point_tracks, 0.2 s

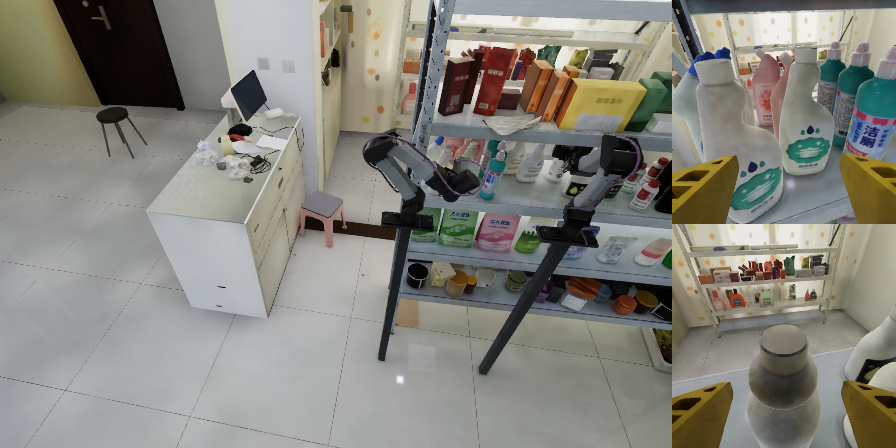R 1021 -326 1592, 36 -47 81, 93 25 -27, 77. L 488 -209 1457, 39 -57 72, 92 29 -27, 72. Camera 1031, 0 -72 -69
0: (574.3, 158.4, 1.495)
1: (557.5, 147.4, 1.605)
2: (582.0, 151.6, 1.579)
10: (453.4, 186.6, 1.370)
11: (469.8, 174.7, 1.445)
12: (446.5, 168.9, 1.470)

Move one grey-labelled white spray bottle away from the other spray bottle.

0: (574.1, 160.6, 1.483)
1: (556.1, 148.9, 1.592)
2: (580.6, 152.7, 1.569)
10: (453.4, 186.6, 1.370)
11: (469.8, 174.6, 1.445)
12: (446.4, 168.9, 1.470)
